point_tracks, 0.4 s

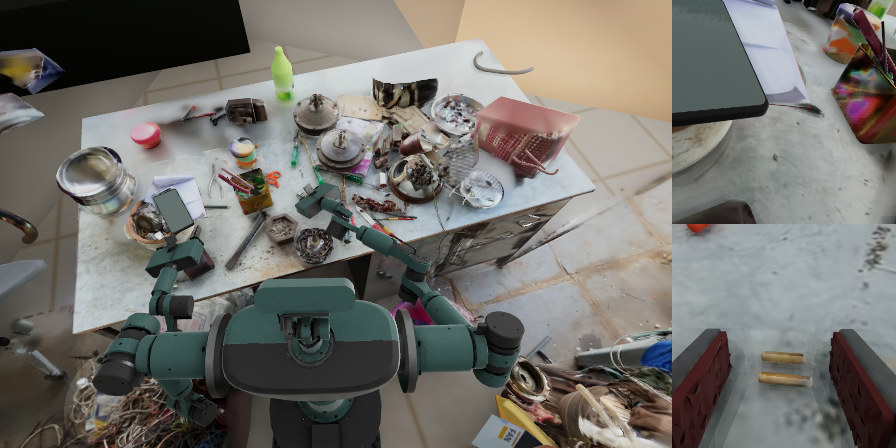R -123 -116 1404, -55 -28 79, 75 -59 31, 36. L -478 32 1167, -4 -65 76, 94 -28 -18, 86. Camera 1189, 0 -48 -88
0: (319.9, 200.7, 1.309)
1: (298.1, 197.7, 1.395)
2: (309.5, 189.5, 1.413)
10: (174.1, 261.6, 1.076)
11: (199.9, 229.6, 1.158)
12: (170.8, 238.6, 1.177)

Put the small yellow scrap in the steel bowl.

0: (320.2, 201.4, 1.310)
1: (299.3, 197.6, 1.398)
2: (308.6, 190.8, 1.412)
10: (174.1, 261.5, 1.076)
11: (199.9, 229.5, 1.158)
12: (170.8, 238.5, 1.177)
